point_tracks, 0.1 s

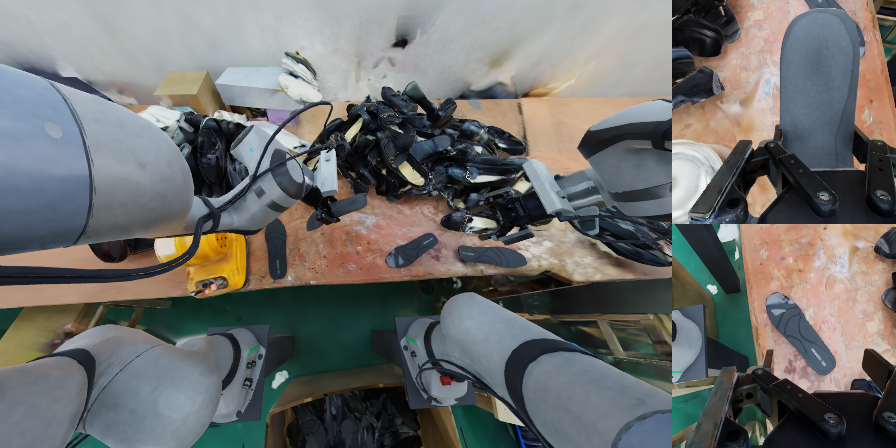R 403 2 546, -59 35 73, 11 -86 49, 88. L 2 -42 624, 54 36 76, 5 88 -46, 67. Camera 701, 2 -47 -88
0: (530.1, 207.8, 0.458)
1: (479.7, 241.7, 0.519)
2: (470.1, 209.4, 0.573)
10: (313.9, 193.8, 0.533)
11: (337.3, 222.9, 0.604)
12: (335.9, 200.6, 0.644)

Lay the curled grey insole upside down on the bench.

0: (535.3, 217.9, 0.463)
1: (488.9, 252.1, 0.535)
2: (479.0, 219.3, 0.587)
10: (323.1, 196.3, 0.556)
11: (339.3, 222.8, 0.639)
12: (338.6, 207.6, 0.668)
